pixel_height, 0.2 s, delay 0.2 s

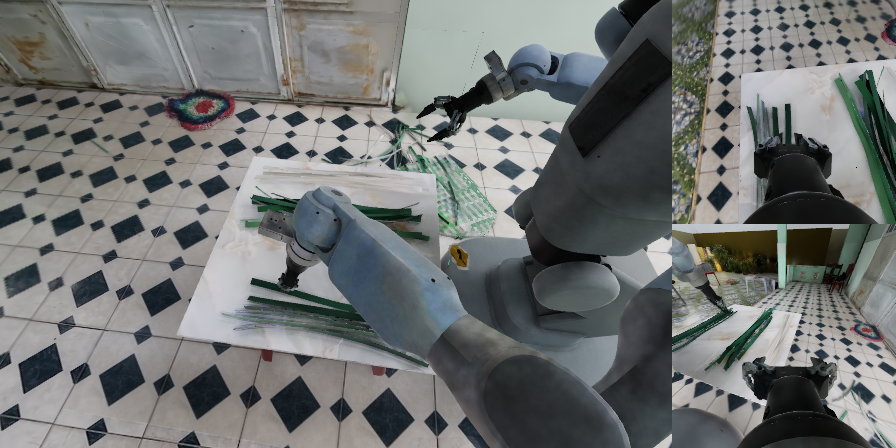R 245 581 768, -81 57 -11, -14 -1 99, 103. L -118 675 331, -34 94 8, 25 1 97, 28. Camera 722, 0 80 60, 100 0 0

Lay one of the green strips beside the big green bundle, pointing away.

L285286032500500500499
